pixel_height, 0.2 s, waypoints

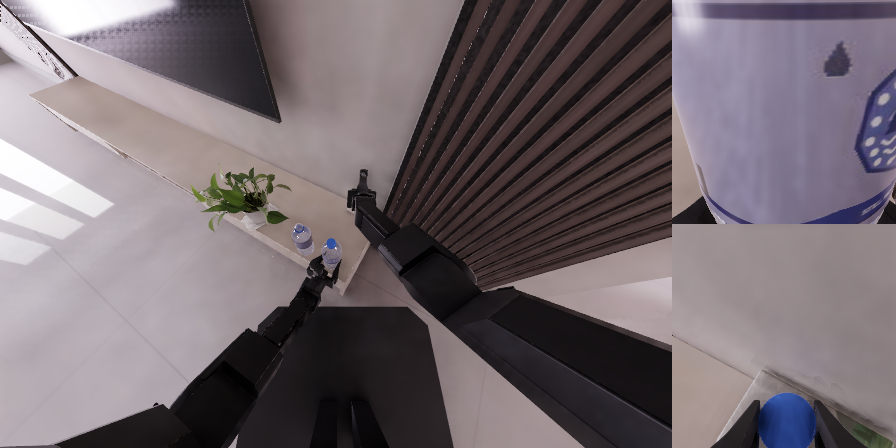R 95 601 483, 4 63 77, 100 0 -5, 28. L -15 660 236, 47 9 88, 88 0 -47, 59. Base. Camera 713, 0 87 50, 100 0 0

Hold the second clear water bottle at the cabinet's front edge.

R360196105499500499472 L332258054500500500460 B500500500
